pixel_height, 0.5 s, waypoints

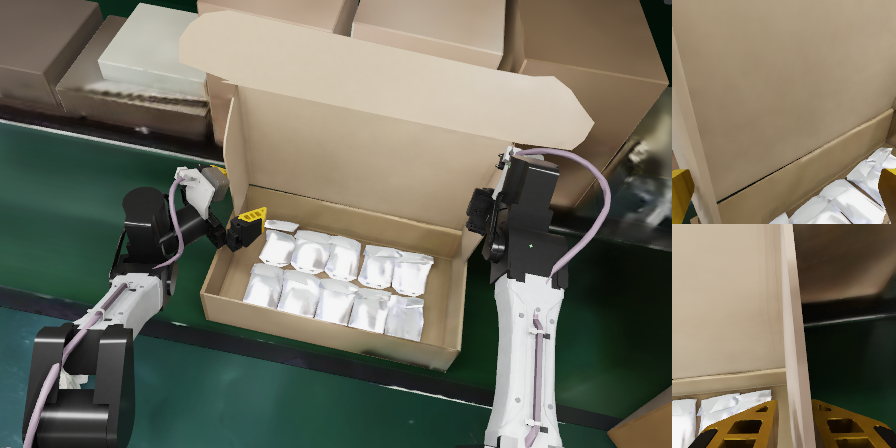R 314 631 507, 22 60 77, 96 0 -27, 14. L -93 710 562, 74 4 67, 67 0 -74, 94. Camera 950, 8 81 58, 100 -9 0

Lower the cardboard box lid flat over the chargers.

R496206319500500500486
